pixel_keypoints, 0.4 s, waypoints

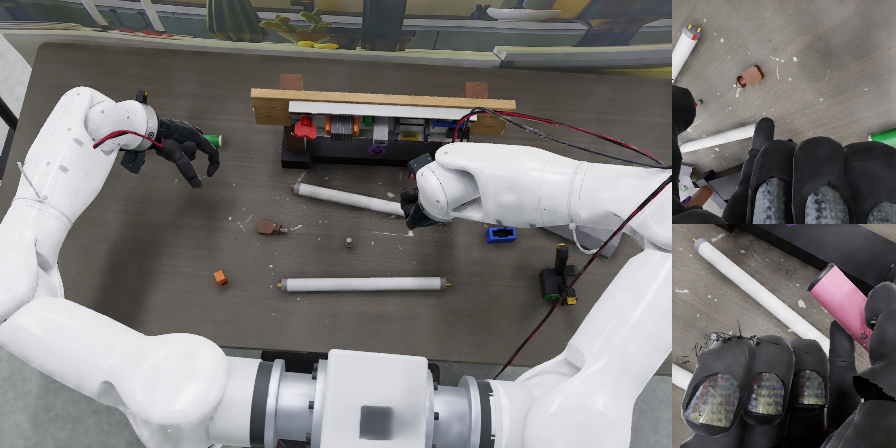R 176 -84 1160, 20 -65 73, 26 -68 -68, 16, tips 10 -142 200, 8 -163 191, 2 -128 109, 15 -127 98, 24 -125 89. L -262 -85 1162, 40 86 32, 22 -43 88, 49, tips -27 128 196, -16 186 192, -18 123 105, -6 123 92, 0 126 80. Camera 1253, 1 -34 -94

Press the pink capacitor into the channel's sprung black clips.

R578480497579409479580398485t500500500 L332347500371423502354444498t501500500i500500500r500500500
